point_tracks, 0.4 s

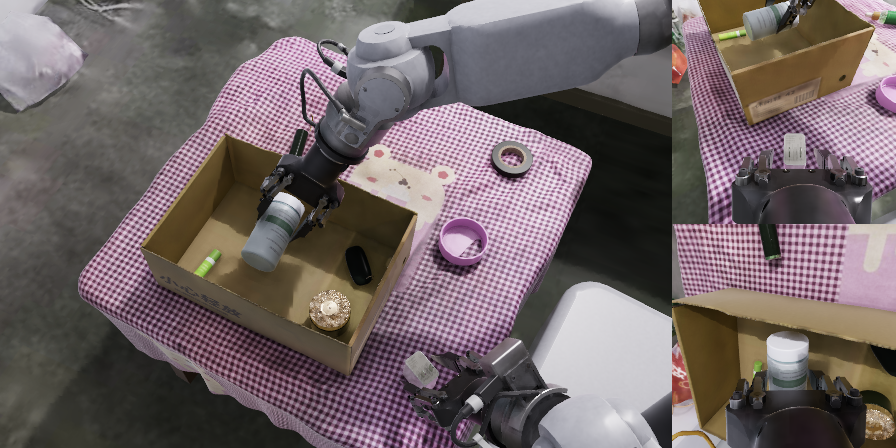R -82 6 932, -48 58 65, 84 52 16, 50. L 107 186 867, -40 -5 92, 79 -53 32, 52. Camera 869, 0 -51 -86
0: (317.1, 172.6, 0.854)
1: (253.7, 215.0, 0.927)
2: (297.7, 241.6, 0.938)
10: (476.3, 398.0, 0.757)
11: (441.7, 354.9, 0.878)
12: (399.1, 388.7, 0.855)

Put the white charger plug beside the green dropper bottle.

0: (316.9, 168.6, 0.839)
1: (257.6, 212.8, 0.916)
2: (293.5, 233.2, 0.926)
10: (476.3, 398.2, 0.756)
11: (430.1, 364.3, 0.871)
12: (411.2, 379.2, 0.861)
